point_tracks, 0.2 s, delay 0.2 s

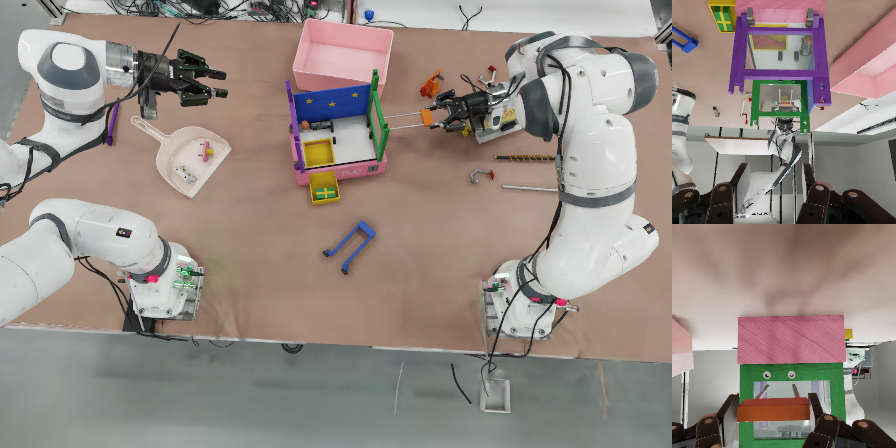R 300 -339 1146, -96 23 16, 18 93 -31, 58. L -265 -325 830, 87 -2 49, -20 -92 33, 44. Camera 1090, 1 -32 -95
0: (468.0, 107.1, 1.127)
1: (426.7, 107.7, 1.158)
2: (433.0, 128.2, 1.134)
10: (164.4, 73.8, 0.771)
11: (220.4, 72.7, 0.840)
12: (223.1, 94.7, 0.819)

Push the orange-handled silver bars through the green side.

0: (466.0, 110.0, 1.138)
1: (426.7, 116.1, 1.166)
2: (429.6, 125.8, 1.154)
10: (164.5, 75.6, 0.772)
11: (220.0, 72.5, 0.841)
12: (223.6, 94.6, 0.820)
